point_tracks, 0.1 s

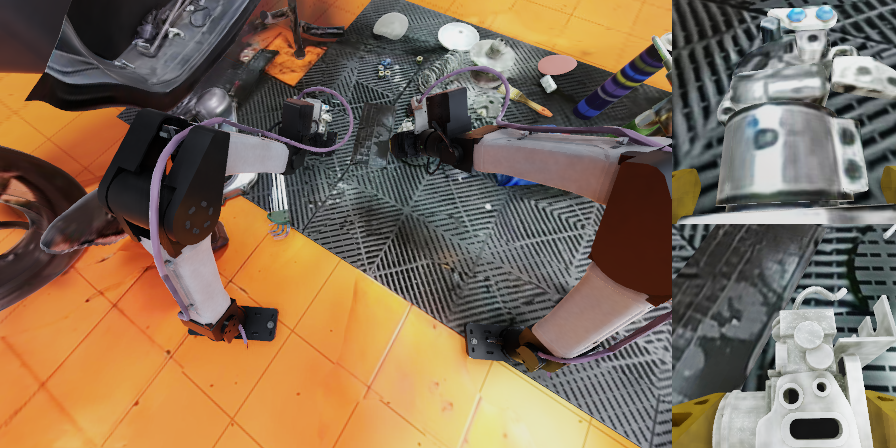R 199 -229 610, -16 -40 90, 97 -25 6, 65. L -66 -260 655, 16 -52 84, 98 18 -8, 93. Camera 574, -3 -30 -95
0: (433.2, 143.8, 0.502)
1: (394.1, 143.9, 0.607)
2: (423.5, 136.8, 0.612)
10: (301.7, 144.8, 0.555)
11: (332.6, 138.4, 0.651)
12: (295.1, 132.6, 0.660)

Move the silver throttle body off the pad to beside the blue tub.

0: (467.2, 152.2, 0.449)
1: (422.1, 141.4, 0.542)
2: (438.3, 135.2, 0.545)
10: (301.8, 144.7, 0.555)
11: (332.7, 138.3, 0.650)
12: (295.0, 132.5, 0.659)
